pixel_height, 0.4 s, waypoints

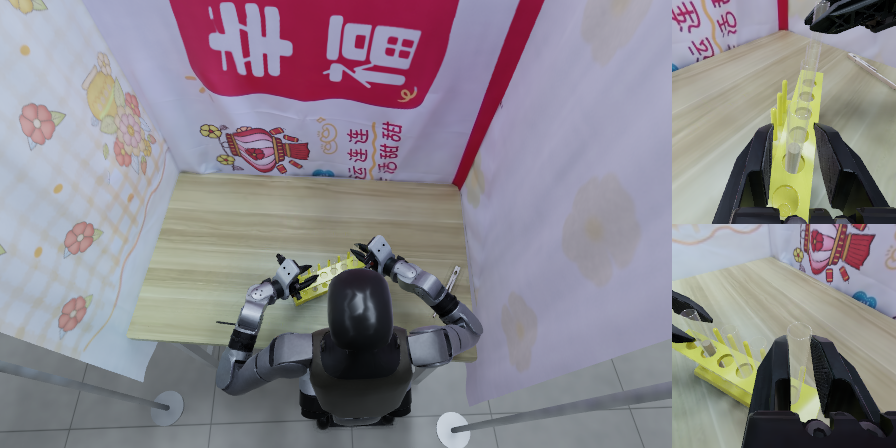R 44 963 476, -75 28 60, 63 1 78, 14. L -72 993 423, 75 35 56, 61 -3 -80, 29. Camera 1137, -1 87 50, 100 1 0

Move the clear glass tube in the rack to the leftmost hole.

R354253154501499501486 L313272144501500500499
